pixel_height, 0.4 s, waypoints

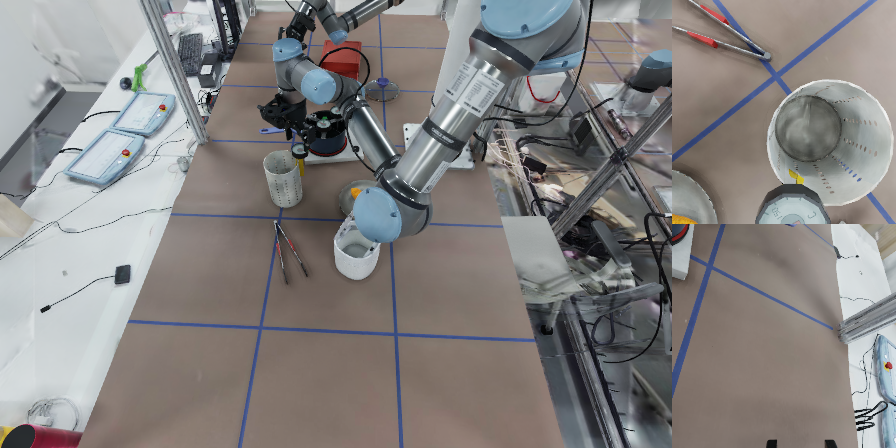R -228 813 1463, -53 68 -51, -78 -62 -1, 35. L -126 773 859, 0 100 -1, -75 1 66, 75. Camera 1017, 0 82 57, 100 0 0

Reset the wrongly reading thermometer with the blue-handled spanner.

R294060152572459510501 L297138268500500500501
